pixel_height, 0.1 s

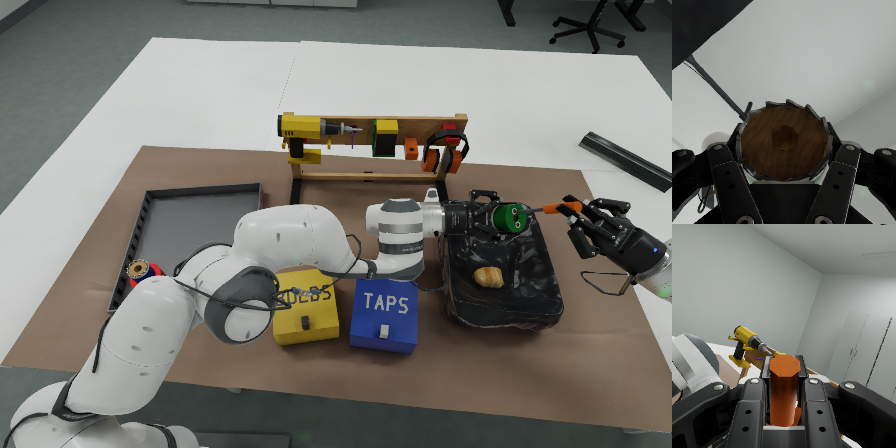R 438 517 413, -76 -21 62, 65 -31 69, 21. L 414 659 487, 99 -10 -6, -1 -58 82, 66. Camera 866, -1 81 58, 100 1 0

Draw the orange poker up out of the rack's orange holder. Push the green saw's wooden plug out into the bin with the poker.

R575209354498498499479 L519220218502503498459
